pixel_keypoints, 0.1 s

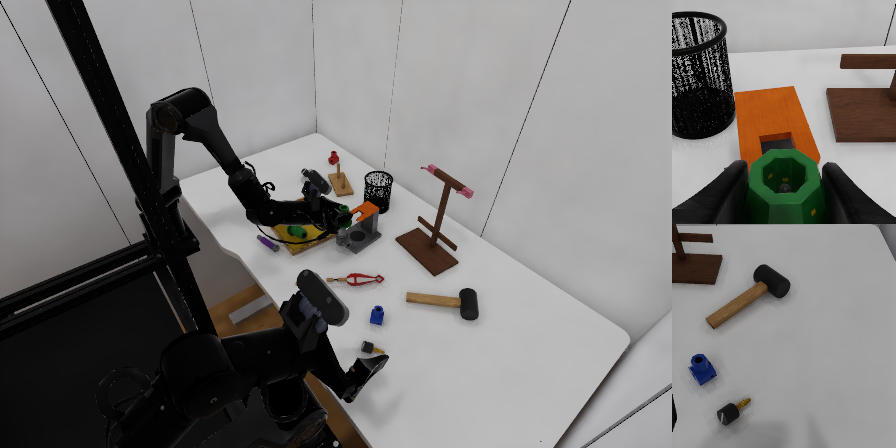R 24 152 495, 72 3 69, 58 53 -62, 100. L 21 -29 898, 81 -2 59, 49 58 -65, 30. Camera 696, 0 -75 -67

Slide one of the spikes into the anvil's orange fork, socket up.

R447691500 L470478495513479503509473482
